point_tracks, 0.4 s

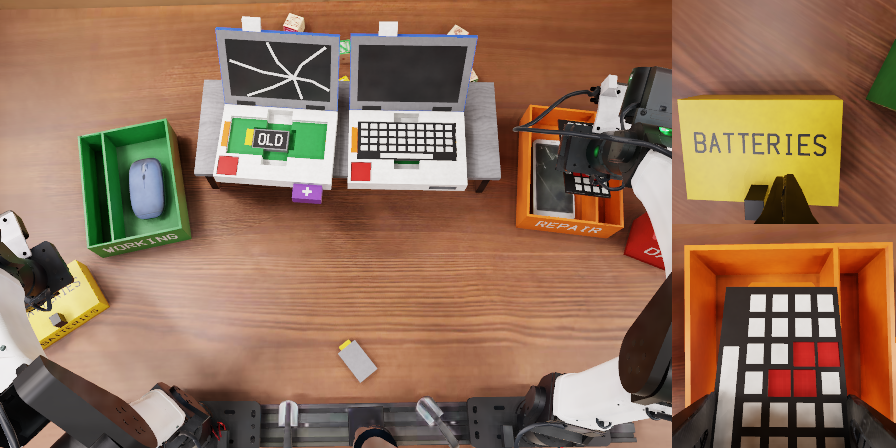R 379 -109 859, 8 -14 99, 99 14 -6, 64. L -422 87 817, -20 12 97, 83 -51 23, 0. Camera 902, -2 -31 -95
0: (616.3, 153.7, 0.740)
1: (556.2, 149.1, 0.861)
2: (611.7, 156.3, 0.856)
10: (15.7, 282.4, 0.700)
11: (51.8, 280.4, 0.819)
12: (38.7, 287.7, 0.814)

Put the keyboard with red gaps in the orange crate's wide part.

0: (609.4, 150.1, 0.748)
1: (560.1, 147.7, 0.867)
2: (587.7, 151.5, 0.867)
